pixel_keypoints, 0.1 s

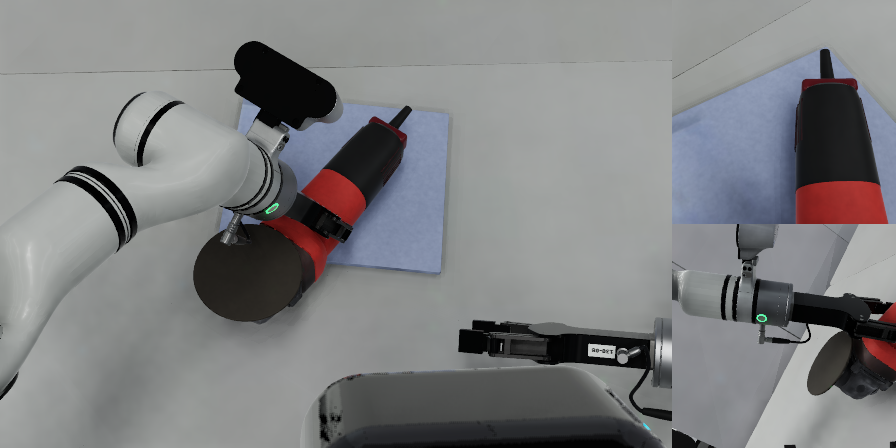R 123 95 828, -96 -5 28, 29 -1 96, 63. L -22 -11 986, 28 14 95, 80 52 -31, 60. Camera 922, 0 -50 -87

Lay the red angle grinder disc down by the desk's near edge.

L442446497498489504468460491
